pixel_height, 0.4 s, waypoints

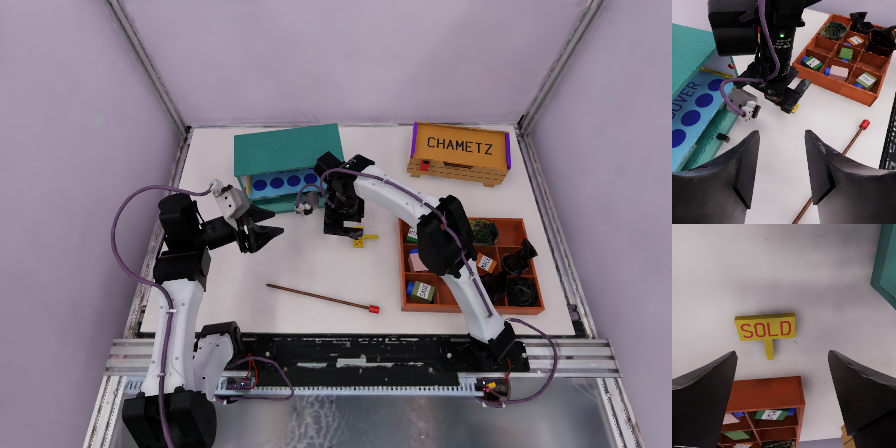R 29 889 505, -12 99 7, 5 -6 100, 88. L -152 692 396, 87 14 47, 48 -1 -88, 43. Camera 954, -2 87 49, 100 2 0

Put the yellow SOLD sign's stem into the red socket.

R358228059493499494501 L274222262500500500501
